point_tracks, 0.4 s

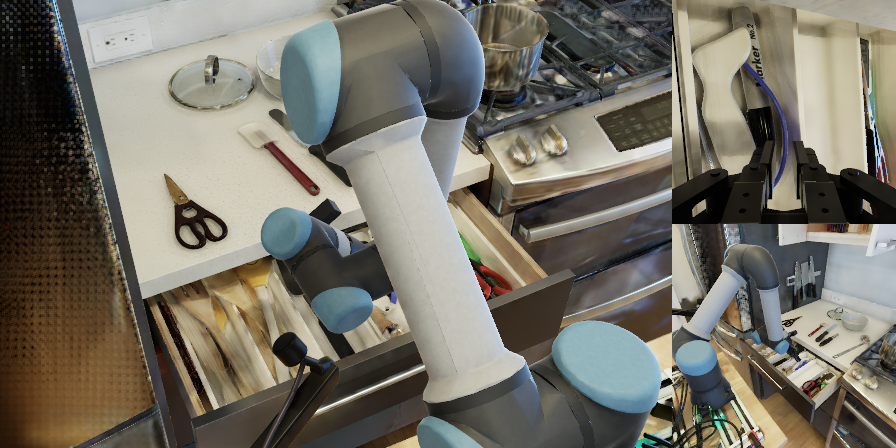R 66 81 1457, 49 24 84, 73 -64 -24, 13. Camera 982, 0 -73 -69
0: (340.7, 256.7, 1.357)
1: (367.2, 277.3, 1.461)
2: (381.4, 265.3, 1.454)

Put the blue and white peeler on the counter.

0: (345.0, 263.8, 1.378)
1: (372.8, 280.8, 1.483)
2: (386.7, 269.0, 1.473)
